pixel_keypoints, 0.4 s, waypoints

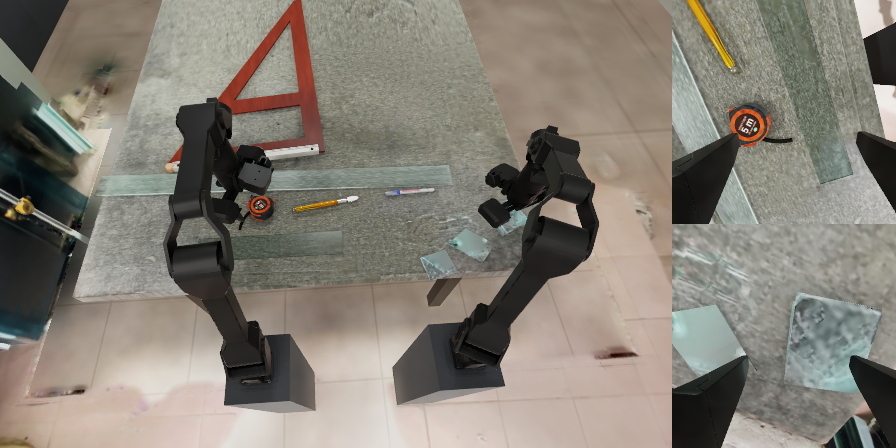R 423 -23 901, 2 48 88, 86 -46 23, 76. L -199 -51 819, 15 51 85, -27 84 -46, 86. Camera 848, -2 -48 -88

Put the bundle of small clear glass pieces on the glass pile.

R657482487631544477649497498 L391416500403498498422437502
